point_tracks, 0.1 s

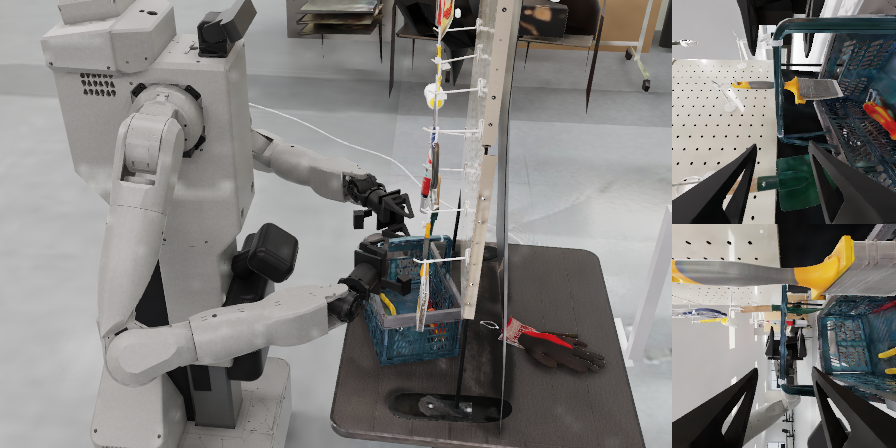R 112 66 1754, 48 -50 72, 1 83 56, 64. L 176 6 1847, 51 49 -71, -1 83 56, 62. Camera 1299, 0 -83 -56
0: (360.7, 281.1, 1.667)
1: (385.0, 237.9, 1.730)
2: (383.9, 266.9, 1.778)
10: (381.2, 203.6, 1.932)
11: (407.2, 240.4, 1.870)
12: (409.3, 212.5, 1.823)

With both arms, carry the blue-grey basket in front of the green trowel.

0: (363.2, 279.0, 1.673)
1: (387.3, 237.8, 1.739)
2: (386.4, 263.1, 1.780)
10: (383.1, 204.6, 1.925)
11: (409.7, 239.7, 1.860)
12: (411.5, 215.1, 1.819)
